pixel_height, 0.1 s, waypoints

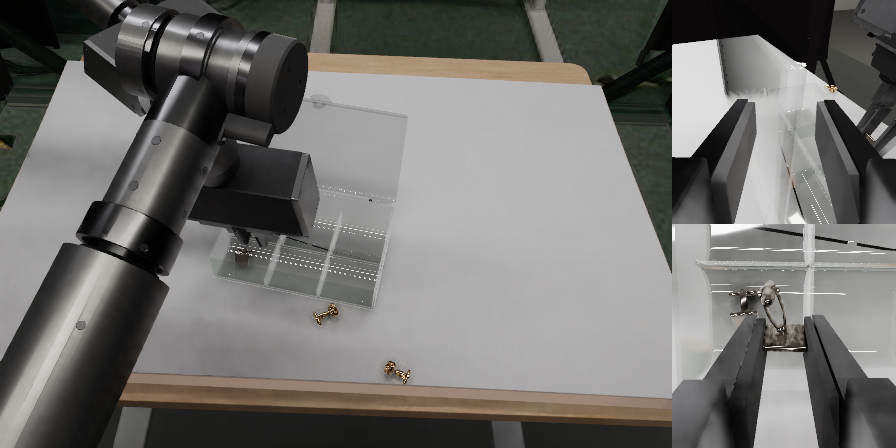R -75 517 424, 11 95 30, 98 -4 -22, 13. L -88 443 533, 78 25 -57, -58 -8 -81, 23. Camera 585, 2 76 65, 100 -2 0

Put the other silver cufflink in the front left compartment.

R254245053499502501496 L243111144500501499499
